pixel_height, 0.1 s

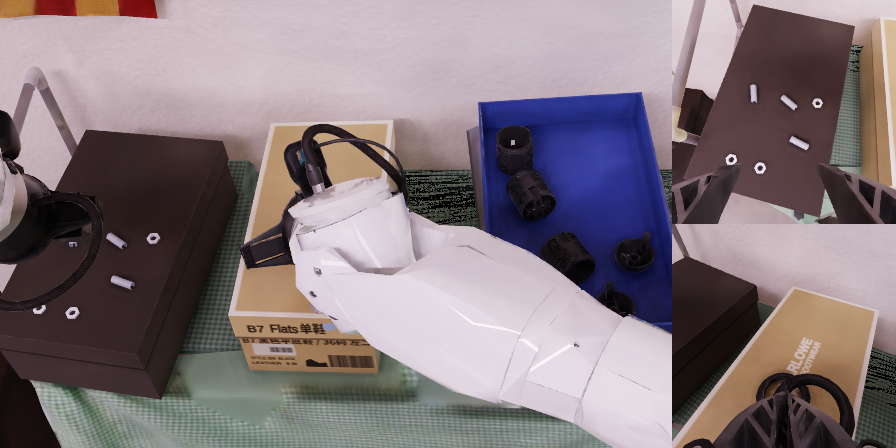R -138 776 624, -27 66 70, 94 3 35, 2. L -364 719 586, -1 89 46, 100 0 2, 57. Camera 957, -11 78 62, 99 14 0

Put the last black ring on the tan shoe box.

R280248163500498500498 L043246232500495500501
